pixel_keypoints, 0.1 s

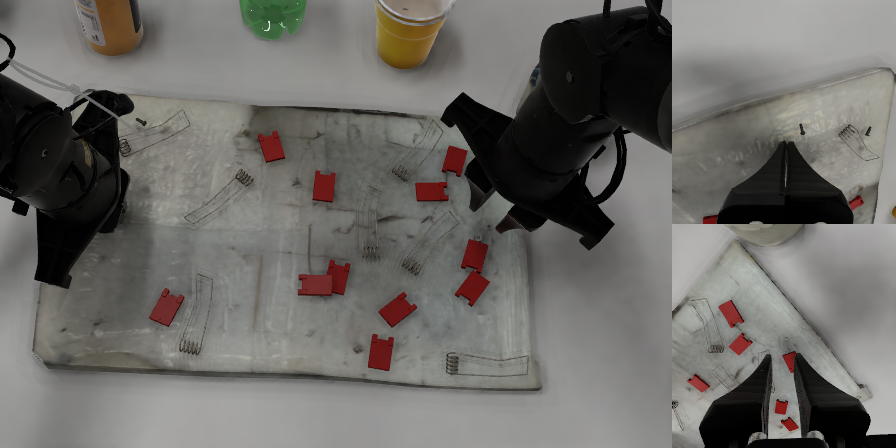R 129 -14 747, -15 37 92, 72 68 -15, 19. L -184 -12 756, 5 20 98, 24 -95 18, 0. Camera 710, 7 -44 -89

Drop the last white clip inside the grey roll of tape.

R720378517649454514680497515 L218444513270488511263522509
